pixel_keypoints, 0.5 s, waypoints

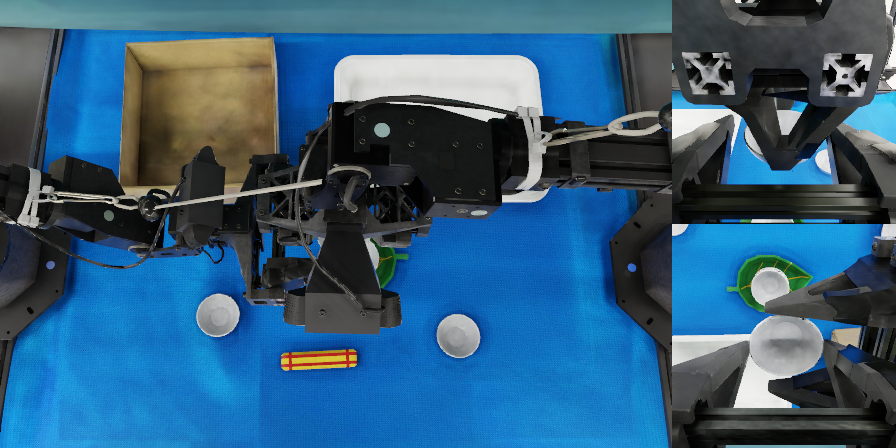R 8 5 602, 0 28 96, -100 -3 0, 55. L 10 5 612, 100 0 1, 0 96 -28, 67. Camera 798, 0 -28 -96

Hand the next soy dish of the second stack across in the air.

R510446499525507499491506499 L393508495510573493510445495
